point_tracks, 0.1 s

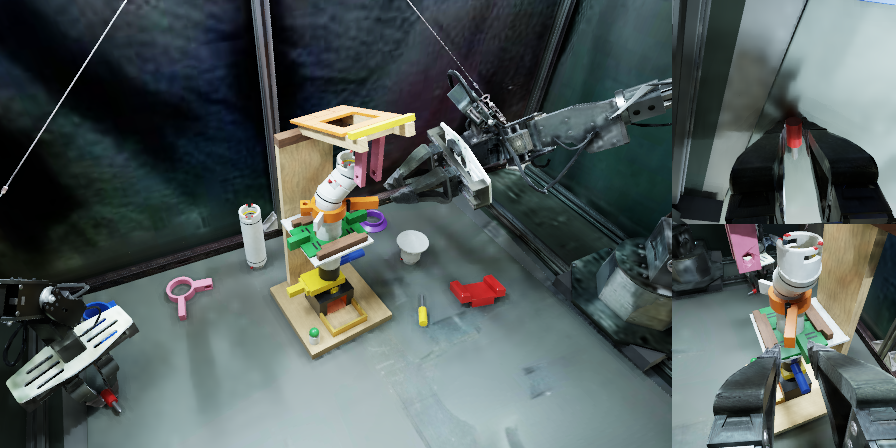R 83 -47 646, -94 35 -1, -24 -64 73, 19. L -327 240 654, 3 71 70, 66 -54 53, 11. Camera 633, 1 -74 -67
0: (475.6, 160.9, 0.647)
1: (400.2, 198.9, 0.632)
2: (390.7, 182.4, 0.660)
10: (68.5, 348.9, 0.570)
11: (115.2, 385.3, 0.662)
12: (94.8, 401.5, 0.646)

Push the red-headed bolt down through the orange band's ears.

0: (475.4, 160.9, 0.647)
1: (400.1, 199.0, 0.631)
2: (390.4, 182.0, 0.661)
10: (68.7, 347.5, 0.569)
11: (111.7, 386.9, 0.659)
12: (98.6, 397.1, 0.648)
